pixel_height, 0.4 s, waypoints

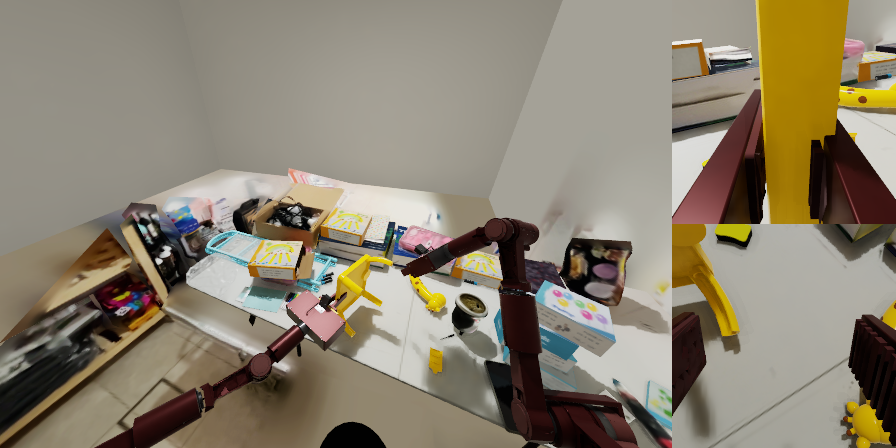R 249 490 565, -34 80 50, 83 0 56, 57. L 22 568 524, 67 0 74, 74 7 -67, 11. Base. Camera 705, 0 50 87, 100 -1 0

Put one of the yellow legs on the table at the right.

R407265254502475502498 L340296131494511495489 B500500499
